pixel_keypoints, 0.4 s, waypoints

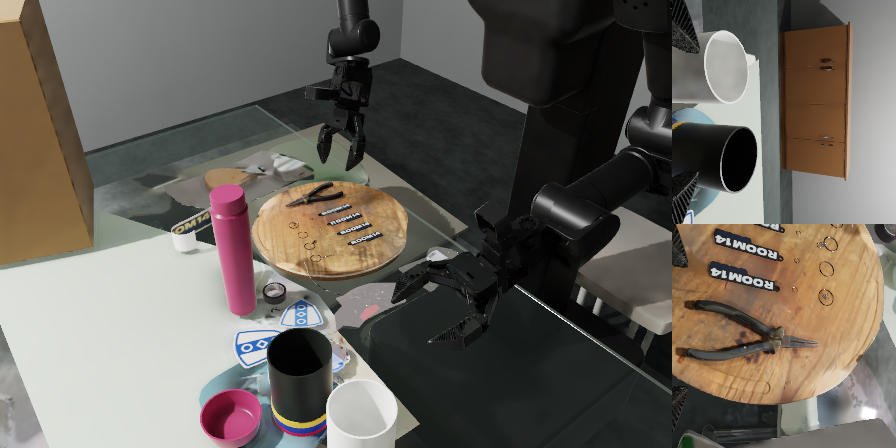R -4 -126 1522, -20 96 19, -62 -27 74, 95. L 97 162 911, -84 51 -20, -49 -54 69, 95. Camera 872, -1 -80 -60

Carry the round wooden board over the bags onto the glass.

R508355502512432503485417502 L569564555492576575518656588
